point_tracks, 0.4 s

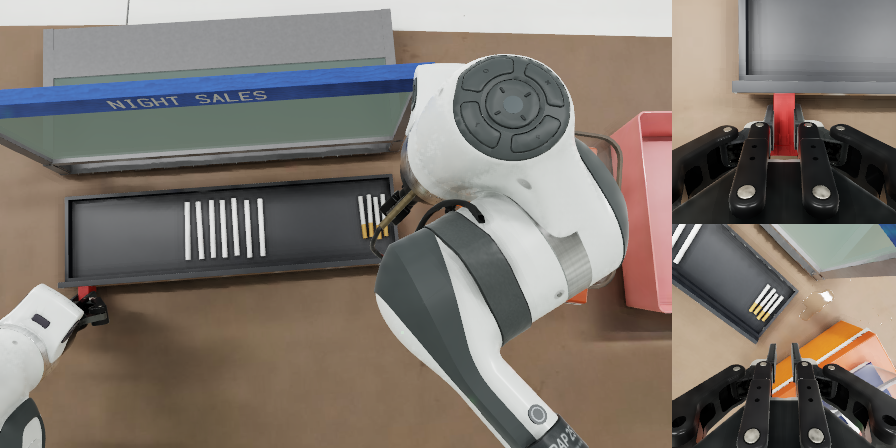R 102 -49 649, -1 6 100, 70 -71 5, 18. L -399 122 816, -4 -19 98, 100 -8 3, 18. Camera 877, 2 -15 -99
0: (436.2, 169.7, 0.530)
1: (406.3, 196.3, 0.648)
2: (427.3, 175.0, 0.650)
10: (47.0, 330.6, 0.699)
11: (97.2, 299.6, 0.817)
12: (73.4, 301.7, 0.816)

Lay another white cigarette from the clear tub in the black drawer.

0: (499.9, 182.6, 0.512)
1: (456.6, 214.0, 0.629)
2: (473.4, 188.7, 0.633)
10: (47.0, 330.7, 0.699)
11: (91.6, 300.1, 0.816)
12: (78.9, 301.2, 0.816)
